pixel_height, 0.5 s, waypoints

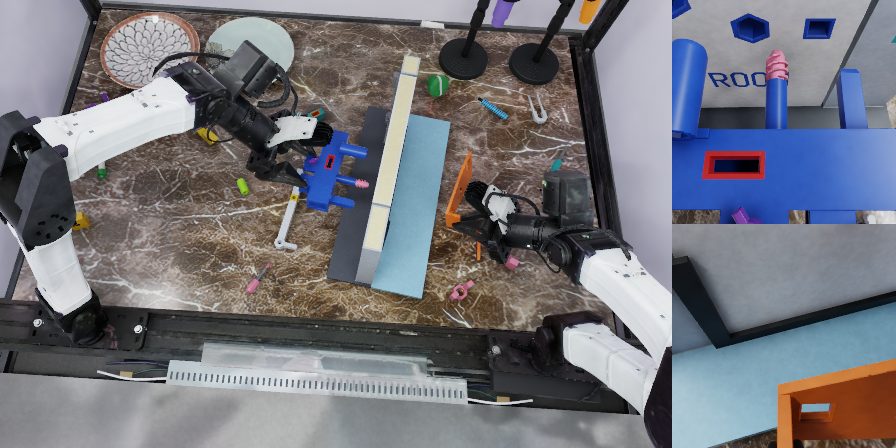R 236 826 348, -76 55 35, 45 6 89, 5. L -38 768 425, 68 71 -19, -23 -4 -97, 59. Camera 926, 2 92 39, 100 -2 0

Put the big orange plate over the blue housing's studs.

R447221132515482525495 L310162166504499498488
